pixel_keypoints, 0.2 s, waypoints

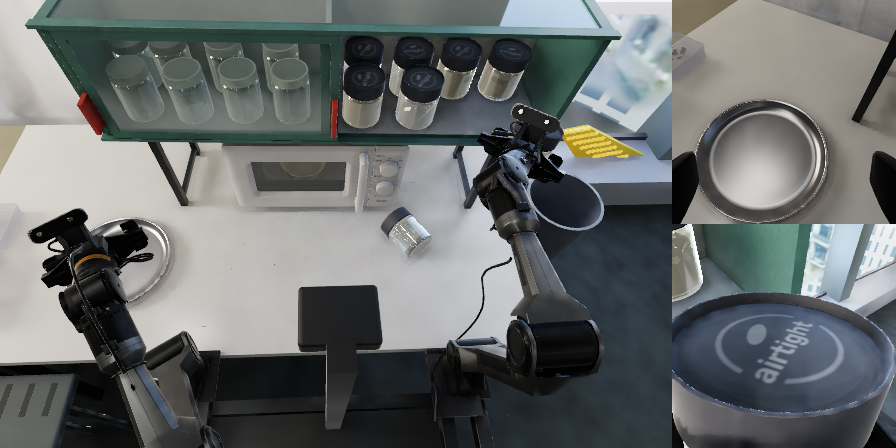R 383 -153 790, 55 -37 75, 79 53 -32, 84. L -430 31 714, -47 -30 83, 83 -46 30, 98. Camera 918, 2 -54 -84

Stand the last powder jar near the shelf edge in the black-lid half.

R677408499675373490706396506 L262565500297502501228551499
